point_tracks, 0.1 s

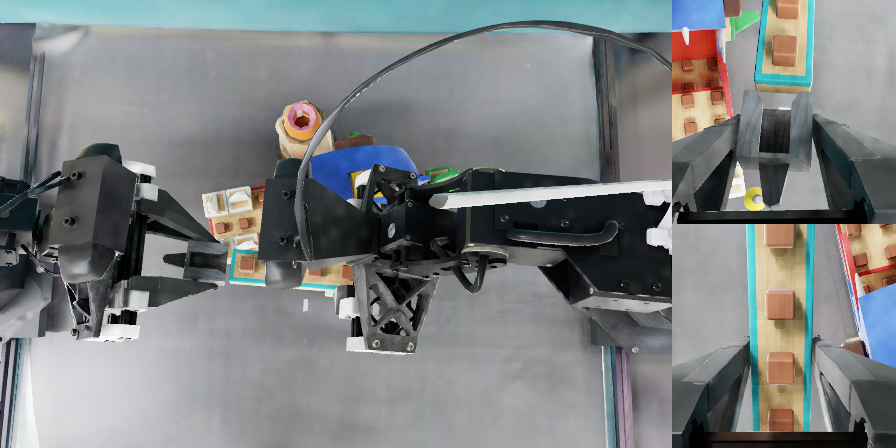R 11 49 477, -38 25 89, 6 -95 30, 31. L -130 37 470, 73 20 65, 2 95 -31, 36. Camera 721, 0 -12 -99
0: (411.2, 248.7, 0.370)
1: (346.0, 300.6, 0.469)
2: (348.6, 249.1, 0.484)
10: (63.2, 240.8, 0.391)
11: (198.2, 291.8, 0.461)
12: (202.1, 234.8, 0.478)

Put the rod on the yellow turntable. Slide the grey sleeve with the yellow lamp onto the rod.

0: (411.2, 248.7, 0.370)
1: (346.8, 284.6, 0.474)
2: (347.9, 264.4, 0.480)
10: (60.6, 242.5, 0.390)
11: (197.8, 275.0, 0.465)
12: (199.3, 254.5, 0.471)
